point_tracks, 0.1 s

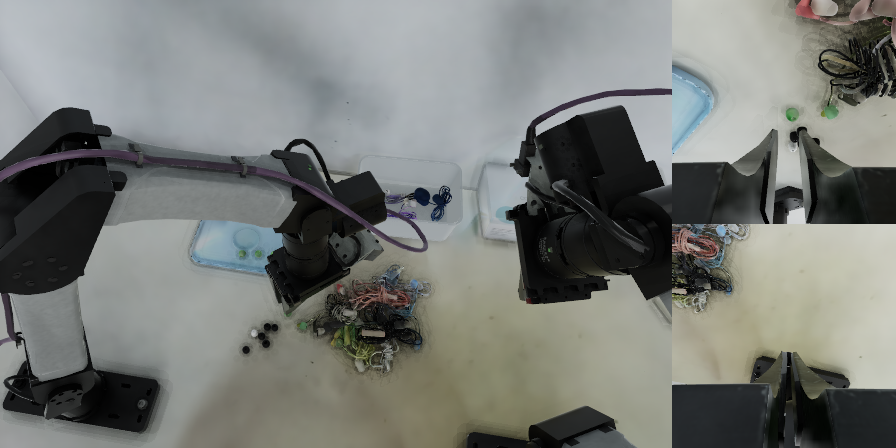R 217 72 562, -4 14 99, 99 -9 6, 4. L -70 113 733, -1 54 84, 52 72 -46, 17. Camera 715, 0 -53 -85
0: (584.4, 285.4, 0.443)
1: (517.2, 288.6, 0.561)
2: (537.4, 286.6, 0.562)
10: (282.1, 262.0, 0.632)
11: (294.8, 310.8, 0.724)
12: (282.8, 290.7, 0.742)

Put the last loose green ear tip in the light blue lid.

0: (584.5, 285.3, 0.443)
1: (518.8, 288.3, 0.561)
2: (536.0, 286.6, 0.562)
10: (284.0, 265.0, 0.633)
11: (296.1, 312.7, 0.726)
12: (285.1, 292.6, 0.743)
